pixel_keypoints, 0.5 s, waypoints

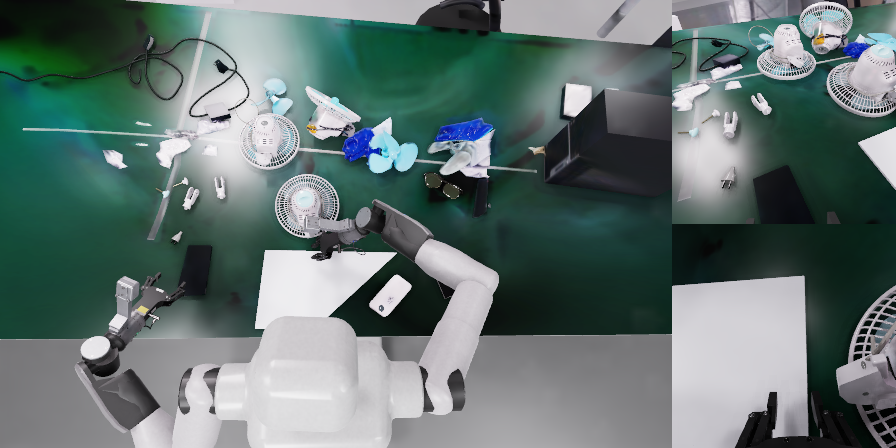R -66 87 1294, -64 38 67, 1 -87 50, 32. L -468 163 1135, 29 -54 79, 93 36 -9, 70. Camera 1299, 1 -31 -95

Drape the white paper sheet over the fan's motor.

R500521512477550514478533510
